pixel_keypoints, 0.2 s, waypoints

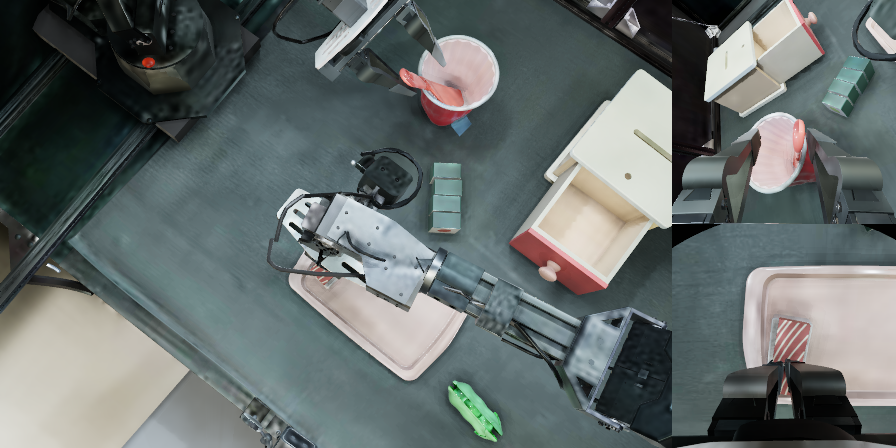R -2 43 824, 0 19 98, 78 61 -12, 0. L 104 -178 757, 75 47 47, -66 59 47, 41. Camera 865, 1 -20 -98

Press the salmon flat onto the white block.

R499525507494541506505555506 L512191513565308515600261520
